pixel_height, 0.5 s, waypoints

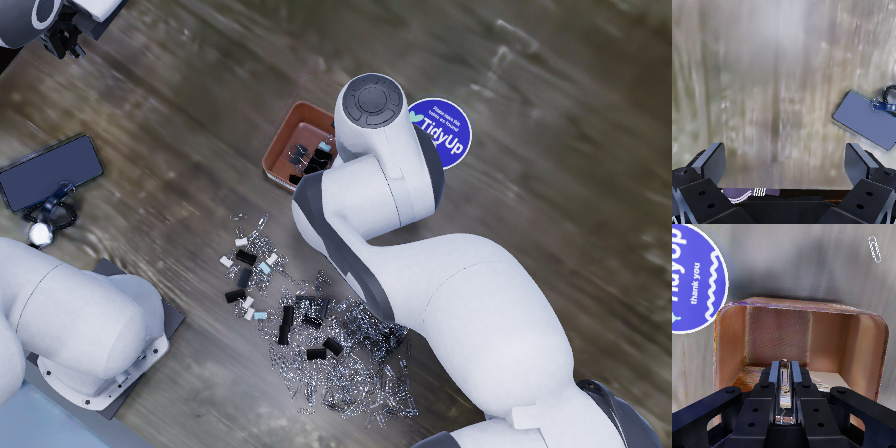R 46 1135 280, 2 100 1, -42 1 -91, 7. L -311 924 423, -3 100 0, -56 -2 -83, 85. Camera 1252, 0 99 17, 100 0 0

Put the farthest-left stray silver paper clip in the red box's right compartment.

R368181066498509502493 L099023327
